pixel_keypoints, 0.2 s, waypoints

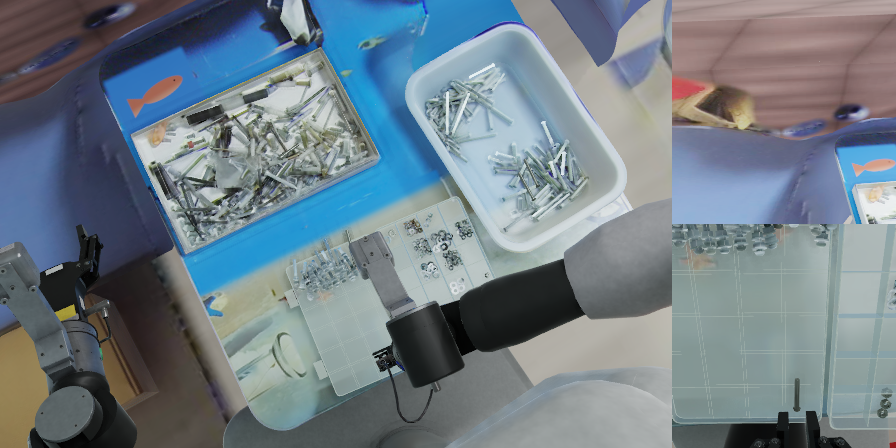R 91 167 1176, 0 19 98, 93 -37 7, 11. L -332 31 1045, -34 -64 69, 91 -40 8, 70. Camera 1228, 0 -18 -98

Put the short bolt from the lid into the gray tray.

R576679500556694500581679500
